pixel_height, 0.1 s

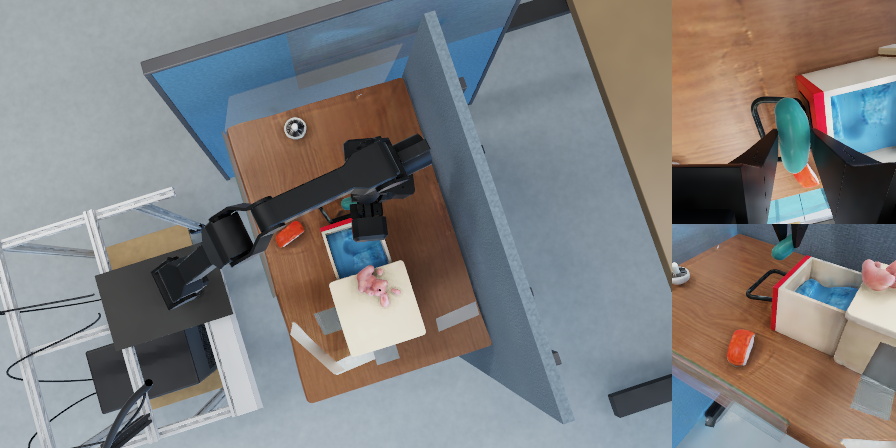R 51 1176 148, -4 99 -11, 10 -10 -99, 21. Camera 1290, 0 100 8, 100 0 0

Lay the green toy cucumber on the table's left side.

R360152068521500511494
